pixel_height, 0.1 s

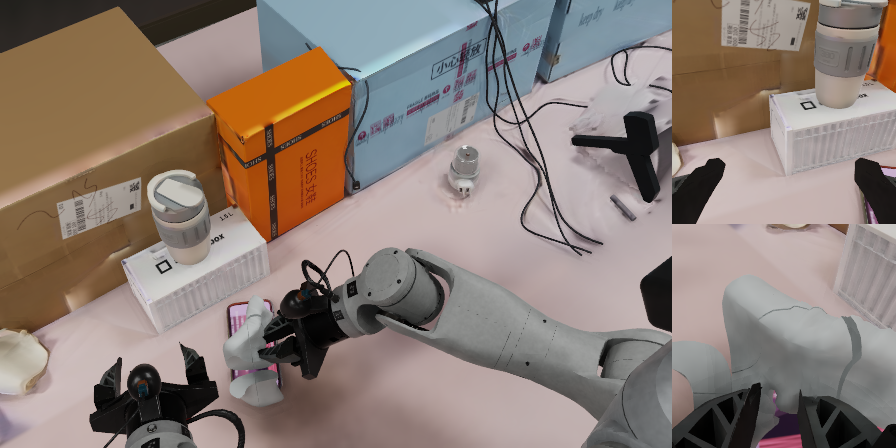R -114 967 527, -79 61 -2, -3 -1 100, 20. L -243 856 456, -29 38 88, 95 1 31, 82. Camera 1037, 0 79 62, 100 0 0

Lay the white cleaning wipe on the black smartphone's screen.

R258340055500500500480 L149356181500500500501
